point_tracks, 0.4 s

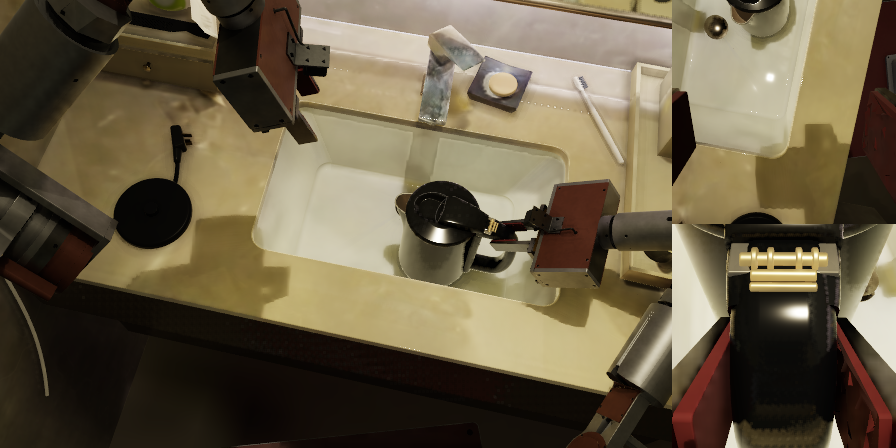R 257 19 1025, -71 4 71, 36 -83 41, 27. L -34 -126 738, 33 43 84, -2 89 -45, 58. Camera 947, 0 -45 -90
0: (578.8, 233.5, 0.940)
1: (499.6, 249.0, 1.015)
2: (507.5, 223.4, 1.035)
10: (259.3, 37.3, 0.638)
11: (303.7, 139.3, 0.721)
12: (306.8, 81.8, 0.756)

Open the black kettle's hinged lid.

0: (578.3, 235.7, 0.943)
1: (501.6, 244.0, 1.023)
2: (505.0, 233.1, 1.032)
10: (259.2, 37.2, 0.638)
11: (303.7, 139.5, 0.721)
12: (306.8, 81.5, 0.756)
